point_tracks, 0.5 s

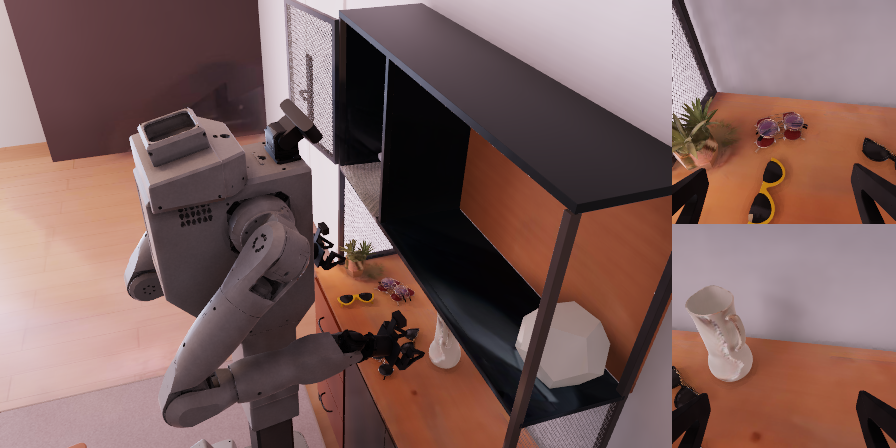R 213 338 1663, 84 7 54, 43 51 -74, 89. L 2 98 2033, 83 7 55, 44 51 -74, 89. Base. Head 0 58. Camera 1521, 0 -83 -56
0: (377.5, 345.8, 1.598)
1: (401.8, 331.7, 1.703)
2: (422.2, 357.4, 1.622)
10: (306.4, 250.7, 1.967)
11: (343.6, 261.3, 1.992)
12: (329.6, 243.8, 2.073)
base: (0.000, 0.000, 0.000)
head: (0.000, 1.004)

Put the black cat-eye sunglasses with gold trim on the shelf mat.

base: (0.003, -0.024, 0.000)
